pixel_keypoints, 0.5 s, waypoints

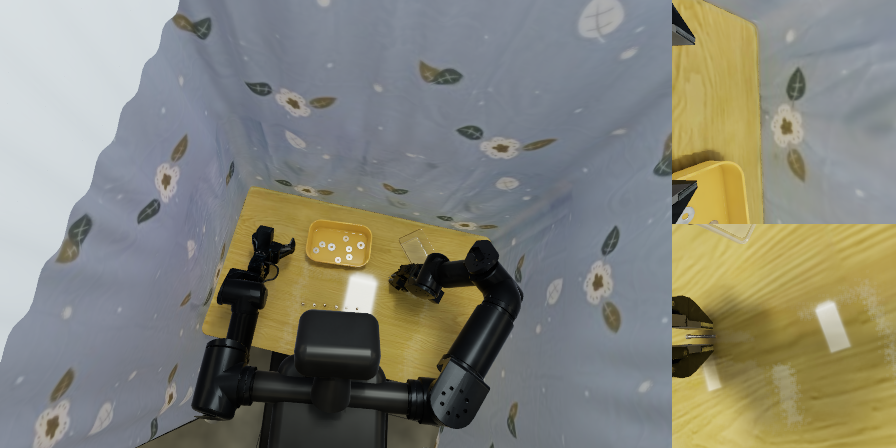R 218 208 1420, -25 18 95, -53 79 -29, 15. L -201 36 1321, 21 -55 81, 97 25 -8, 107. Camera 1420, 2 -34 -94

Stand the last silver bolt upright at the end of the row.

R571580501559579499556585502
